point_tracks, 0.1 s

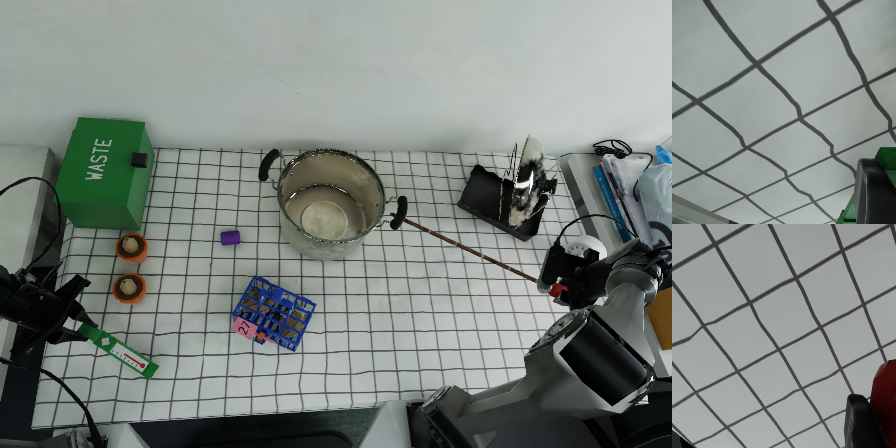R 451 136 846, -1 35 94, 42 -85 32, 30. L -436 182 737, 25 51 82, 52 -79 33, 19. Camera 864, 16 -45 -88
0: (598.6, 278.6, 0.734)
1: (559.9, 303.9, 0.838)
2: (566.1, 281.5, 0.854)
10: (25.4, 304.5, 0.638)
11: (92.3, 319.2, 0.743)
12: (76.1, 339.1, 0.730)

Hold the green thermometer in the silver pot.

0: (598.6, 278.7, 0.734)
1: (561.8, 297.2, 0.843)
2: (564.4, 288.2, 0.849)
10: (25.6, 287.8, 0.613)
11: (91.8, 303.8, 0.720)
12: (82.8, 313.0, 0.716)
